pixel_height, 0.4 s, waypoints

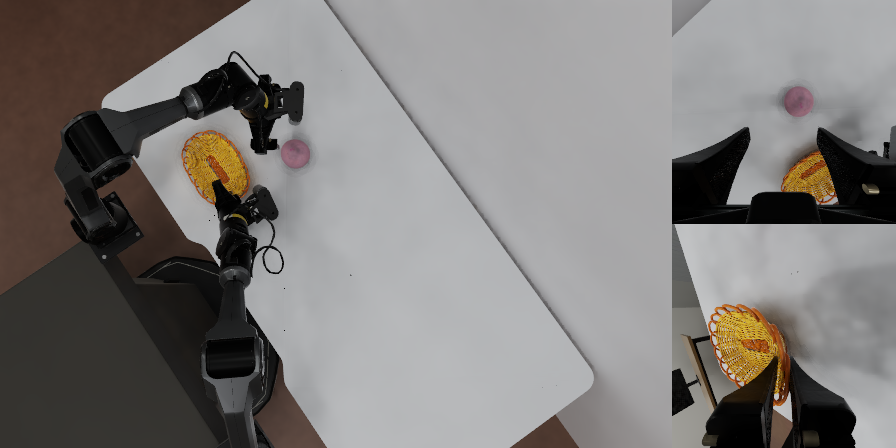R -240 1267 191, -24 79 56, 31 61 -73, 11. L -129 1176 333, 22 97 -3, -5 -2 -100, 86. Camera 1299, 0 99 10, 100 0 0

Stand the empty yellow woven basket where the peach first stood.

R229199037498500500489 L275123133501502500501
